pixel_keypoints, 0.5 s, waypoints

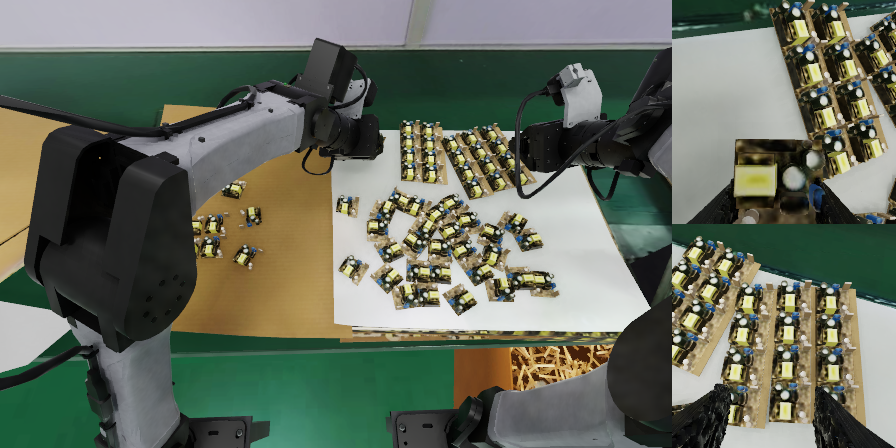R 311 -132 535, -21 -24 95, 96 -23 16, 44. L 65 -141 605, 56 1 83, 82 11 -56, 34. Camera 523, 1 -49 -87

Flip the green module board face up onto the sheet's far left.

R755363588682415578711407574 L507367529527392572518387529
